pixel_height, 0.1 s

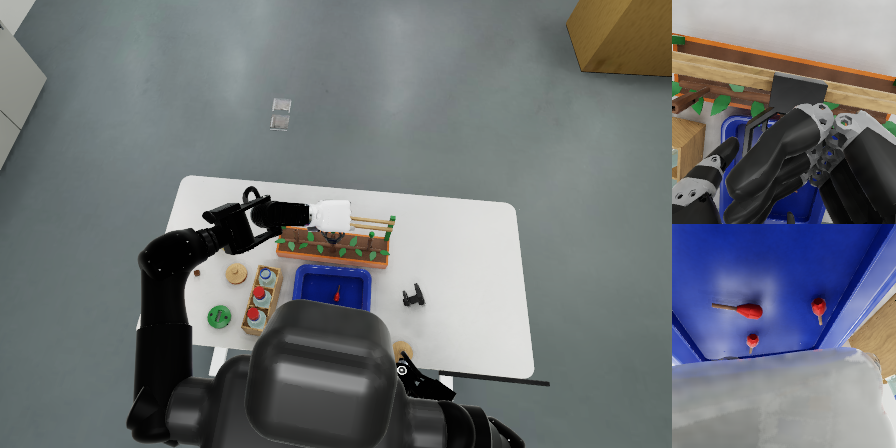R -7 1101 258, -14 71 69, -99 -17 -2, 77, tips -37 113 194, -30 208 192, -41 131 146, -61 134 136, -82 139 129. L 8 995 477, -1 100 -3, 100 1 7, 77, tips 51 94 184, 52 201 192, 56 125 144, 76 130 135, 97 134 126. Camera 1180, 1 90 44, 100 -2 0

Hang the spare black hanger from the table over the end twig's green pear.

R342316102521495470505 L332223205500500500505t500501500i500500500
